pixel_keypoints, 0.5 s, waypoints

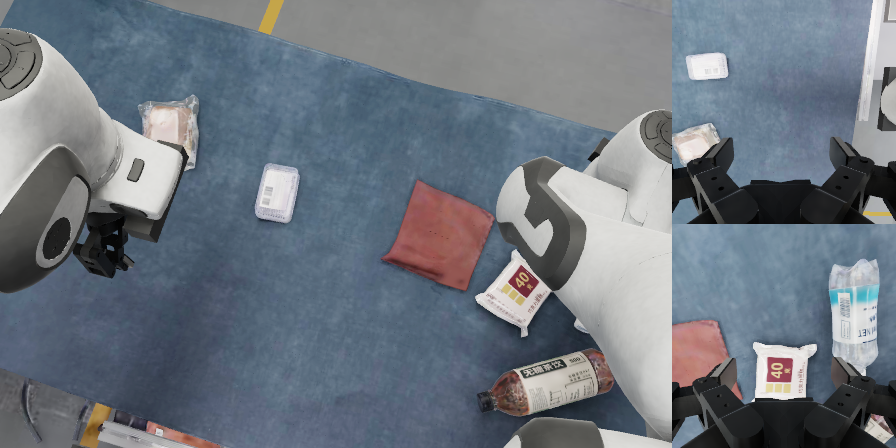R 334 25 942, 0 34 94, 80 56 -20, 85. L -226 1 738, 1 33 94, -26 91 -31, 85. Camera 1019, 0 -33 -94

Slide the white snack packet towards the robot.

R748487562699507551740547560
